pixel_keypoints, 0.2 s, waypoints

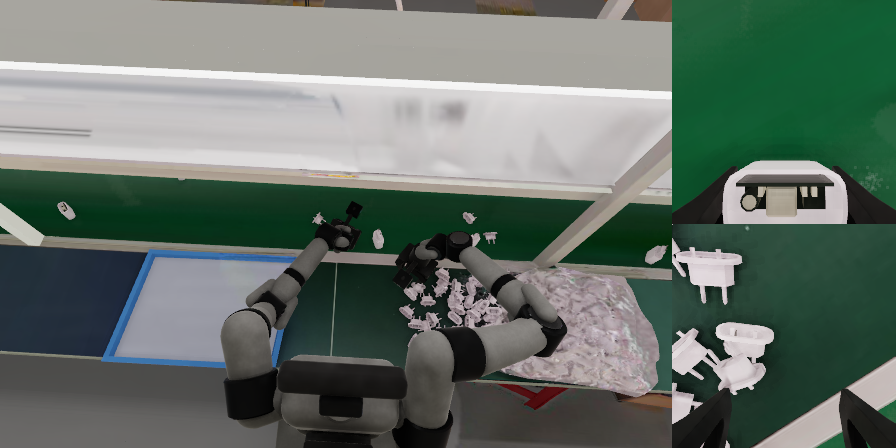R 224 155 1205, -14 59 79, -77 -57 28, 57. L 46 31 1359, 28 -2 96, 86 46 -24, 48. Camera 1221, 0 -50 -87

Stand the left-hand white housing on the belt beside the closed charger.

R588551503586597499564570503 L504516501521519501507508500
